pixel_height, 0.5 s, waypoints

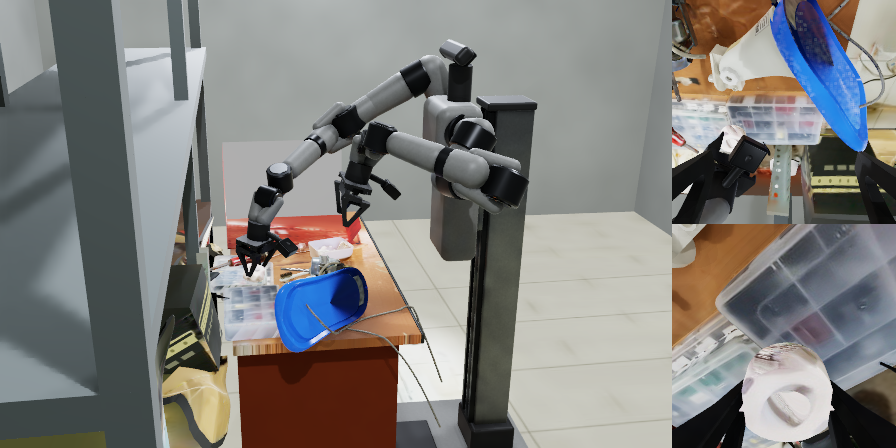R -206 742 1696, -13 99 2, -50 -5 -86, 47. L 19 568 1615, -30 95 -3, 14 1 -99, 89. Camera 836, 0 34 94, 100 0 0

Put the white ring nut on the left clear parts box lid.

R269285080493517482455
